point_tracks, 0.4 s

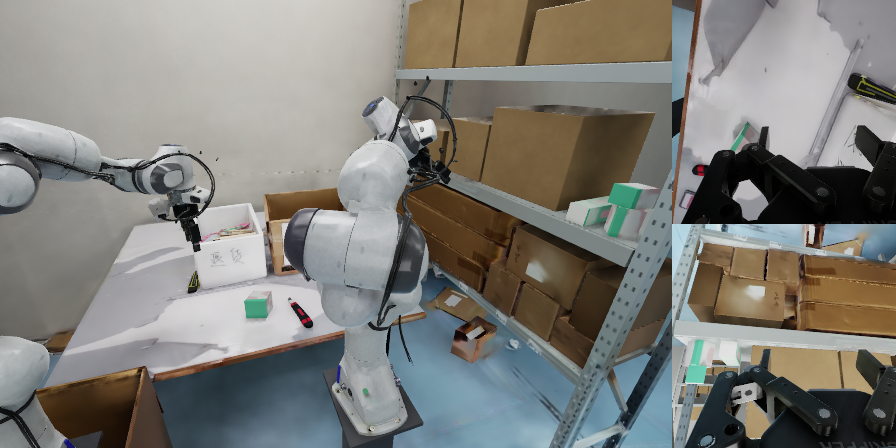R 314 -142 1017, 66 44 61, -50 -35 79, 88. L -488 76 1118, 0 91 41, -60 -33 73, 88. Camera 808, 0 -91 -41
0: (417.2, 156.7, 0.944)
1: (450.4, 182.7, 0.974)
2: (424.4, 174.5, 1.060)
10: (186.8, 213.9, 1.068)
11: (189.3, 240.4, 1.157)
12: (198.0, 252.4, 1.078)

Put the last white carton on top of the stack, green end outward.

0: (395.2, 166.4, 0.944)
1: (428.3, 191.3, 0.982)
2: (402.6, 182.3, 1.064)
10: (186.7, 213.8, 1.068)
11: (189.2, 240.4, 1.157)
12: (198.0, 252.5, 1.078)
